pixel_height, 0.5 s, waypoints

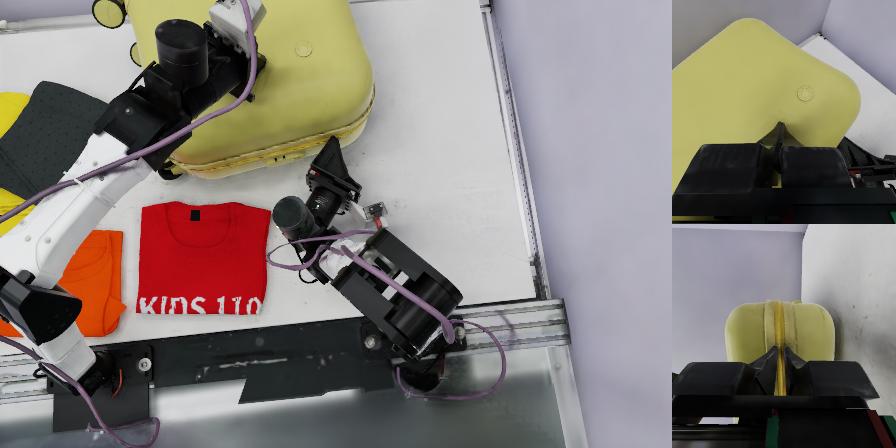R -2 763 299, 49 6 87, -3 100 -5, 9. L -121 631 397, 50 41 77, 84 1 -55, 0. Camera 885, 0 98 20, 100 0 0

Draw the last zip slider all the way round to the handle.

R343148120500505498499 L264067234496501502500
